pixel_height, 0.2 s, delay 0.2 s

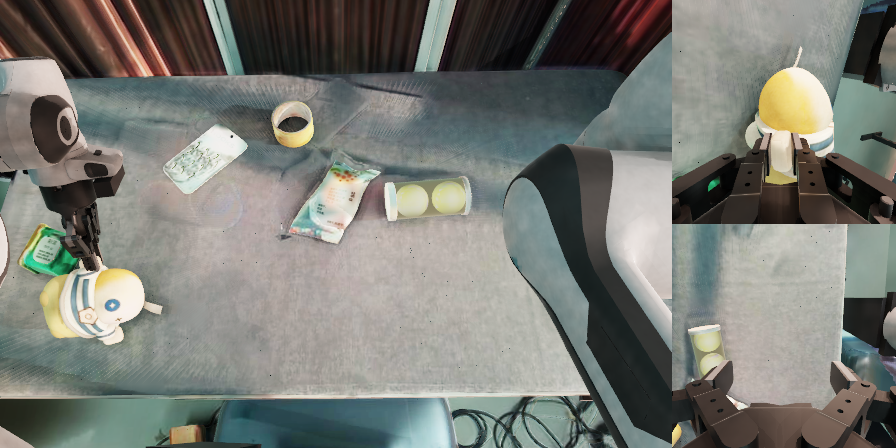R 242 544 213, 0 100 1, -3 1 -100, 85. L -438 763 270, 1 80 -60, 21 -59 -78, 17. Camera 871, -2 92 40, 100 2 0

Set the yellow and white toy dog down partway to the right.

L083250141499500500483
